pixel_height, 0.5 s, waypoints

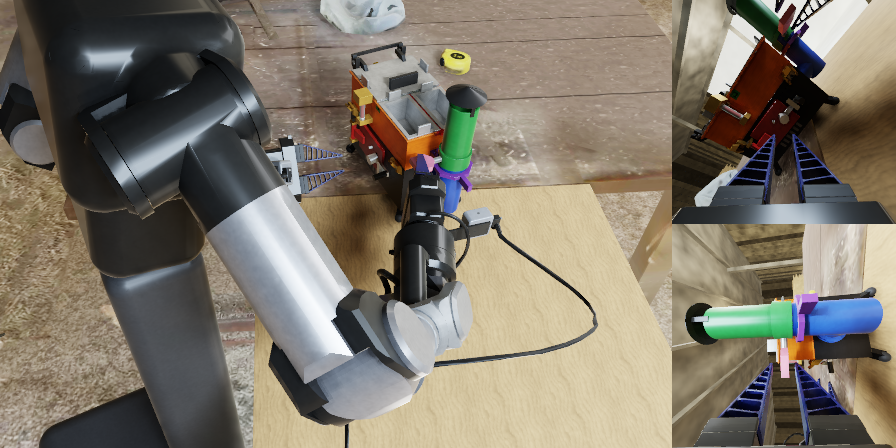R 137 714 808, 13 -5 99, -5 100 5, 33. L 4 809 923, 98 0 20, 13 79 -60, 27. Camera 895, 0 73 69, 100 0 0

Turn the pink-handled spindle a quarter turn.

R420166181501500500483 L338164086500500500499
